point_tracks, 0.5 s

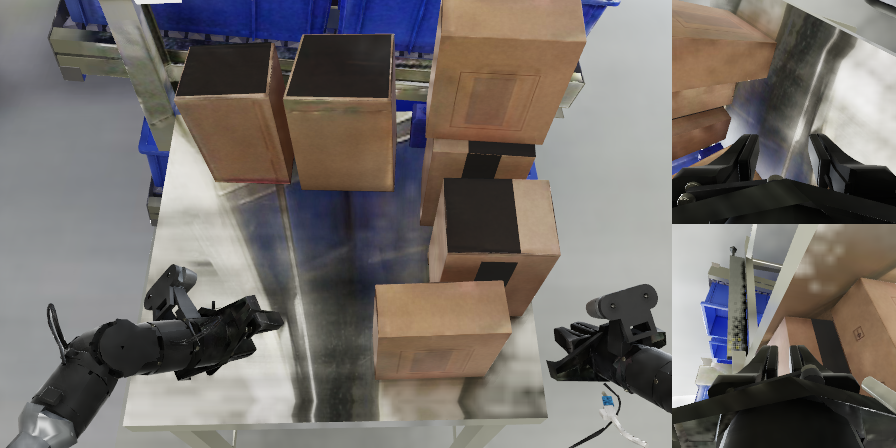R 316 147 810, -28 -15 95, -94 22 -25, 10. L -102 145 795, 61 6 79, -64 63 44, 46. Camera 881, -3 -50 -87
0: (640.4, 367.3, 0.696)
1: (581.8, 331.2, 0.814)
2: (562.9, 337.1, 0.806)
10: (185.0, 343.0, 0.700)
11: (244.1, 348.2, 0.810)
12: (273.4, 320.5, 0.781)

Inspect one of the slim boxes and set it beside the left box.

0: (636.1, 366.1, 0.705)
1: (557.7, 324.5, 0.809)
2: (542.9, 329.7, 0.793)
10: (220.8, 333.0, 0.702)
11: (285.3, 357.7, 0.794)
12: (311.8, 322.8, 0.772)
